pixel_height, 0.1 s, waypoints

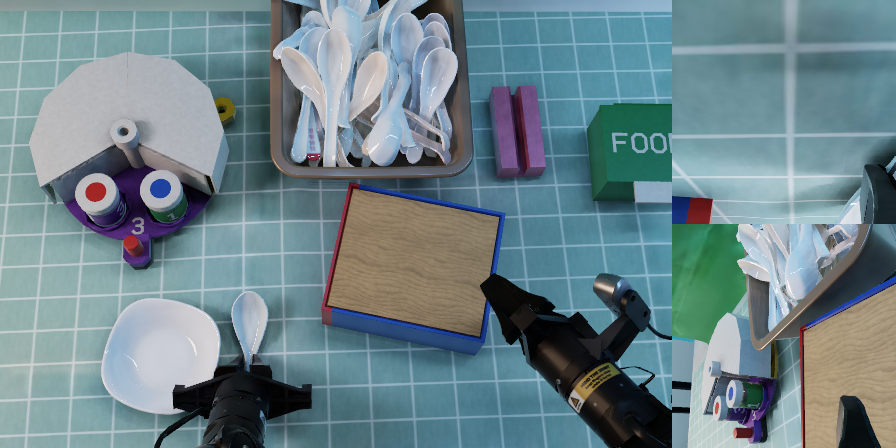R 169 885 238, -51 40 77, 50 86 -11, 29. L -98 1018 185, 0 82 57, -100 0 0, 9. Camera 1034, 0 94 33, 100 0 0

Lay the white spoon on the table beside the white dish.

R504293147499500500501 L251369017499501501491
